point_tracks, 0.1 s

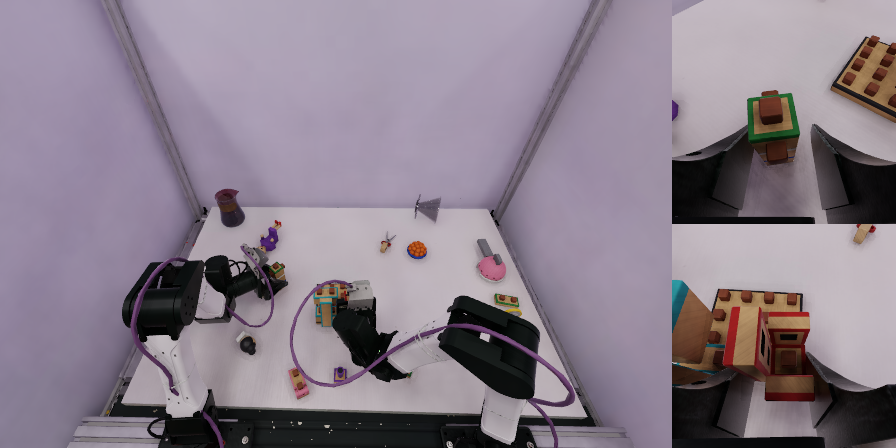R 46 234 845, -9 -45 89, 100 -7 6, 47. L -170 159 928, 80 -30 52, 59 57 -57, 54. Camera 825, -1 -70 -71
0: (359.2, 342.5, 0.738)
1: (340.6, 309.0, 0.843)
2: (364.5, 307.0, 0.847)
10: (242.7, 292.5, 0.866)
11: (286.3, 284.3, 0.907)
12: (274.6, 268.1, 0.950)

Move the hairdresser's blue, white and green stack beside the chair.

0: (360.3, 343.8, 0.743)
1: (350.9, 310.2, 0.850)
2: (358.4, 309.6, 0.850)
10: (243.9, 293.9, 0.862)
11: (286.9, 283.0, 0.909)
12: (273.5, 267.8, 0.949)
